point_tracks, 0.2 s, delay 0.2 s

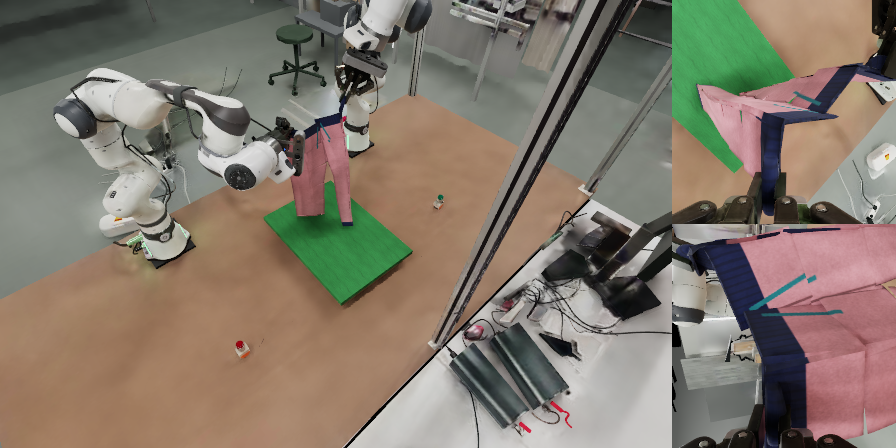R -143 -282 1123, 23 -50 84, -9 85 53, 14. L 25 -392 1140, -40 61 68, -92 -28 -28, 12. Camera 1219, 0 -65 -76
0: (275.2, 144.3, 1.023)
1: (289.6, 126.6, 1.114)
2: (289.3, 137.5, 1.132)
10: (361.2, 63.2, 1.058)
11: (339.5, 96.5, 1.135)
12: (348.7, 100.3, 1.144)

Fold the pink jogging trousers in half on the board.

0: (281.4, 138.2, 0.987)
1: (293.9, 119.5, 1.077)
2: (291.5, 125.3, 1.089)
10: (364.3, 60.6, 1.070)
11: (343.9, 93.2, 1.153)
12: (349.6, 95.3, 1.160)
